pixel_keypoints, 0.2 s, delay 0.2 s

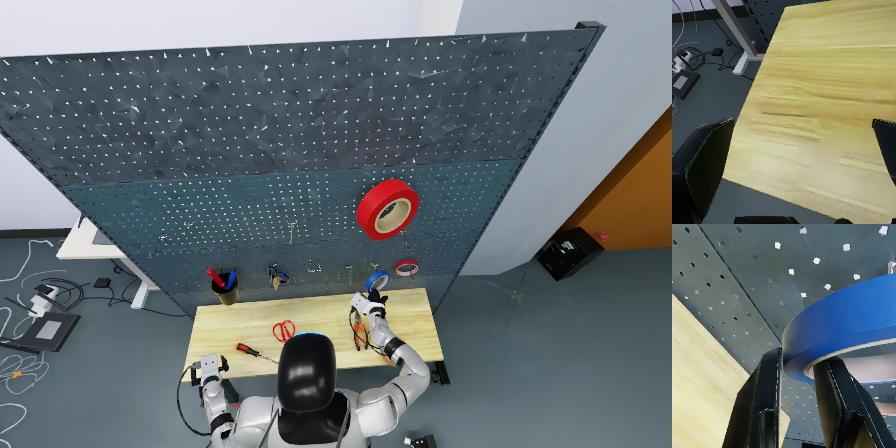R 138 252 1101, 0 -46 89, 46 -79 -40, 17. L -450 484 1048, -46 -26 85, 89 -8 46, 82. Camera 1198, -1 -63 -77

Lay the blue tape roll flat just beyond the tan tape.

R543658458537622459540617465 L377741500
